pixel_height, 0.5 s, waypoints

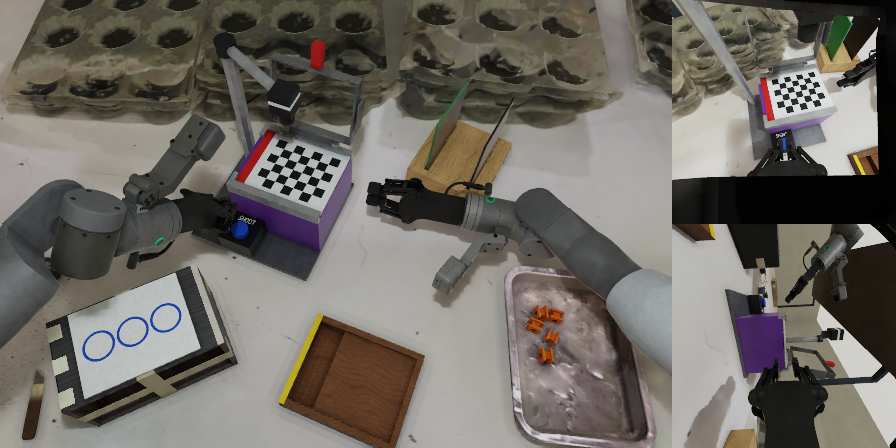R 60 641 430, -97 0 24, 0 -100 0, 25. L -160 621 396, 38 71 59, 84 1 -54, 5. Camera 752, 0 86 51, 100 0 0

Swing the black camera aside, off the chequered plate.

R374195111500500500501 L267153224564463478545
